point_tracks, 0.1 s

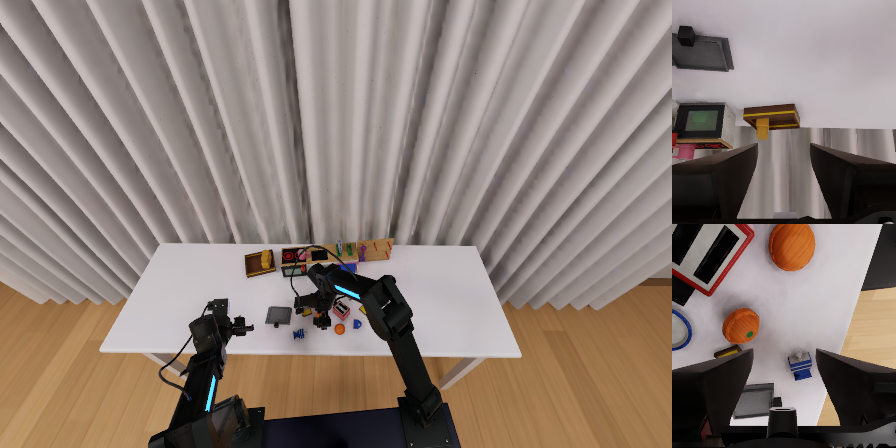R -58 341 981, -22 76 61, 2 62 -78, 54. L -338 309 890, -6 -13 99, -100 5 -5, 41. Camera 1016, 0 -68 -73
0: (326.6, 298.6, 0.908)
1: (320.1, 309.6, 1.010)
2: (319.7, 328.0, 0.952)
10: (219.2, 338.7, 0.771)
11: (223.1, 319.3, 0.888)
12: (242.2, 317.9, 0.891)

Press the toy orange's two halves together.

0: (325.7, 296.7, 0.910)
1: (322.2, 308.1, 1.014)
2: (317.7, 325.9, 0.954)
10: (219.1, 338.7, 0.771)
11: (222.9, 319.3, 0.888)
12: (242.3, 317.9, 0.891)
